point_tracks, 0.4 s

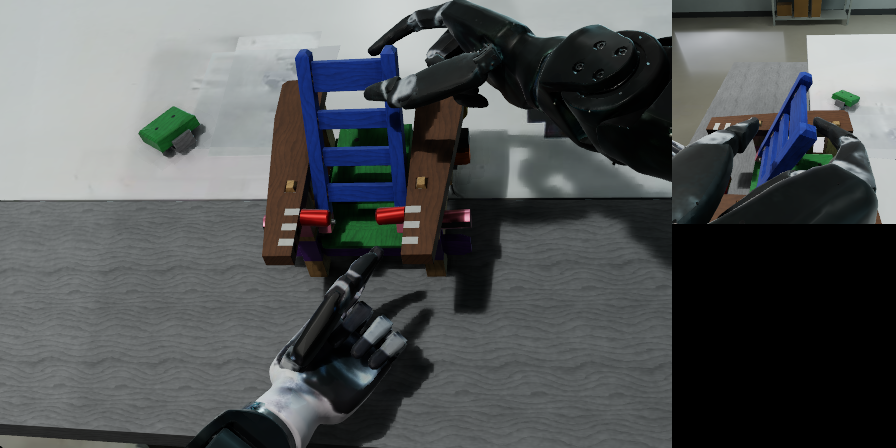R 33 -125 744, -87 25 43, 9 -77 63, 43, tips 2 83 174, 5 148 186, -7 91 119, -28 92 121, -46 95 119. L 30 28 763, 39 -90 -17, 22 -9 97, 26, tips 14 104 164, 16 154 170, 22 103 108, 41 105 108, 58 110 105. Camera 720, -19 -61 -77
0: (518.7, 17.6, 0.693)
1: (374.5, 96.0, 0.724)
2: (379.2, 44.3, 0.764)
3: (0.002, 0.083, 0.174)
4: (0.005, 0.148, 0.186)
5: (-0.007, 0.091, 0.119)
6: (-0.028, 0.092, 0.121)
7: (-0.046, 0.095, 0.119)
10: (316.0, 384.7, 0.784)
11: (376.8, 254.4, 0.785)
12: (366.9, 261.4, 0.741)
13: (0.014, 0.104, 0.164)
14: (0.016, 0.154, 0.170)
15: (0.022, 0.103, 0.108)
16: (0.041, 0.105, 0.108)
17: (0.058, 0.110, 0.105)

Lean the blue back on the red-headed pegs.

0: (532.9, 98.0, 0.675)
1: (372.9, 150.4, 0.697)
2: (378.8, 89.1, 0.729)
10: (316.2, 384.5, 0.784)
11: (377.6, 253.9, 0.788)
12: (366.6, 261.6, 0.739)
13: (0.014, 0.105, 0.164)
